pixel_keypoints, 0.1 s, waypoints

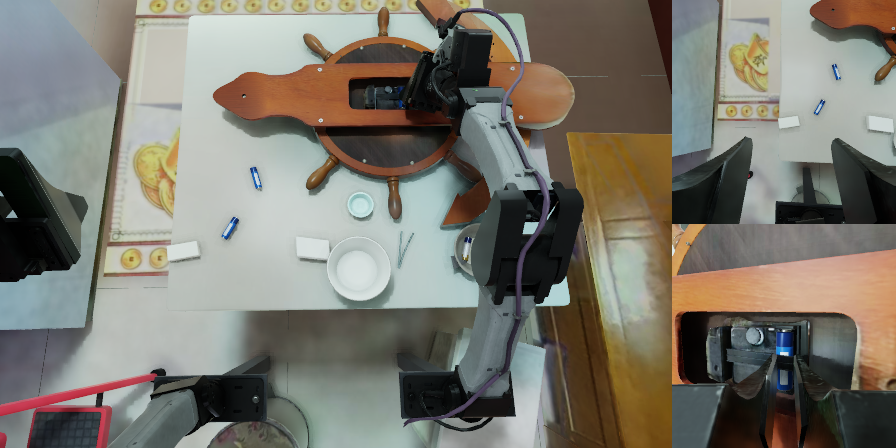R 148 -273 794, -33 -50 80, 90 8 42, 13. L -275 -19 346, -8 -63 78, 100 -1 9, 63. Camera 768, 1 -23 -97

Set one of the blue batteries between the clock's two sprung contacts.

R601327498562304498578311503 L122624501253468501153469500
